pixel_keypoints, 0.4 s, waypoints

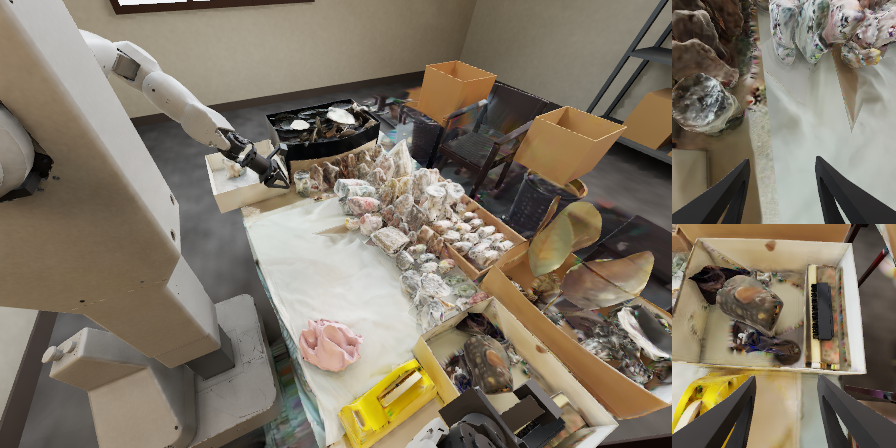R 251 317 428, 59 30 75, 46 64 -62, 49. L -181 -148 947, 65 43 63, 27 64 -72, 52. Camera 721, 0 -69 -72

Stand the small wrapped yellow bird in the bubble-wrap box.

R641830500637759503675833496 L460449435490481446482469442
